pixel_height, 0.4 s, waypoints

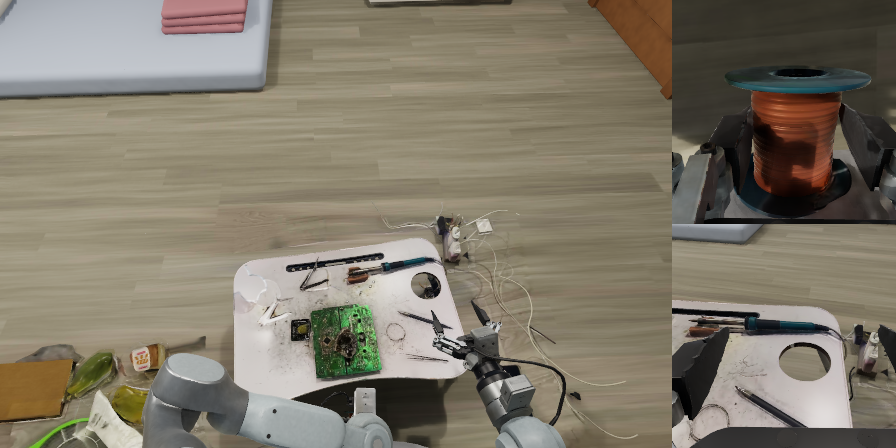R 261 801 300, -21 26 94, 97 -2 23, 92. L 60 1111 95, 0 98 18, 100 1 -6, 51. Camera 1219, 0 84 55, 100 0 0

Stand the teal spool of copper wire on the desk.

L359415252501504498458
